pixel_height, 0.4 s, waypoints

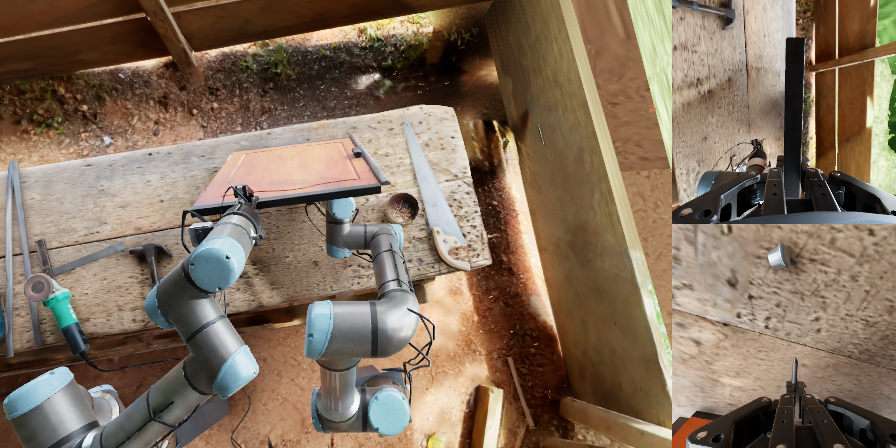R -55 1399 475, -24 86 44, -88 0 -48, 7. L -178 902 272, 1 82 57, -12 -56 82, 20. Camera 1457, 0 97 25, 100 0 0

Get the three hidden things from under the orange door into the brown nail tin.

R370194075499500498493 L254205555500500500480
